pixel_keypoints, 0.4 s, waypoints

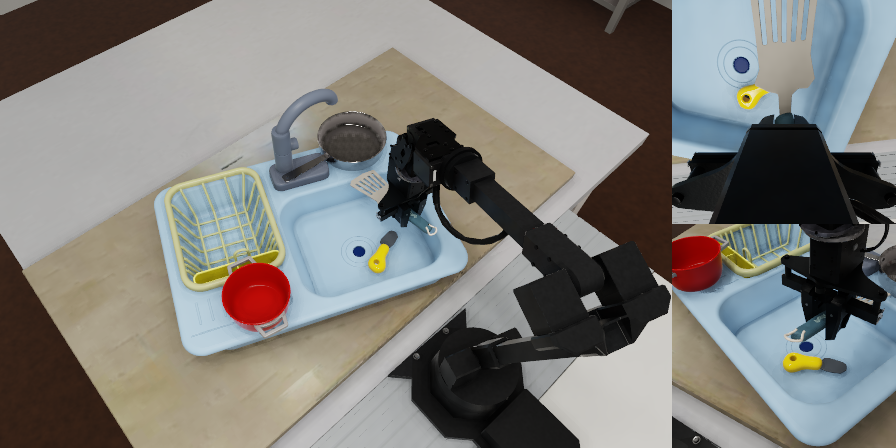R 98 -14 743, 0 56 83, 83 -46 31, 15. Camera 736, 0 -56 -83

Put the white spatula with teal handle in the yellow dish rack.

R565380465551477471563468464
